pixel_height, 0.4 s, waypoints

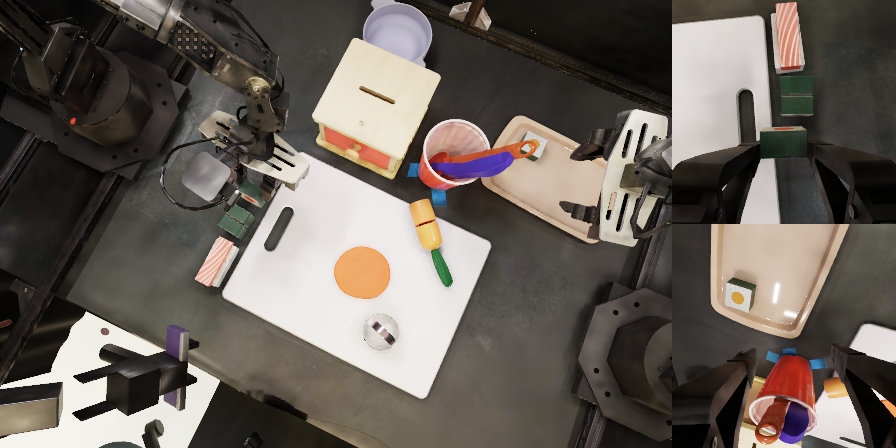R 325 561 171, -4 97 26, -22 24 -95, 57. L -121 631 179, -19 91 -36, -85 2 52, 35. Camera 707, 0 98 19, 100 0 0

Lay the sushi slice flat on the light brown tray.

R533217197525468498501 L307192115462454502465
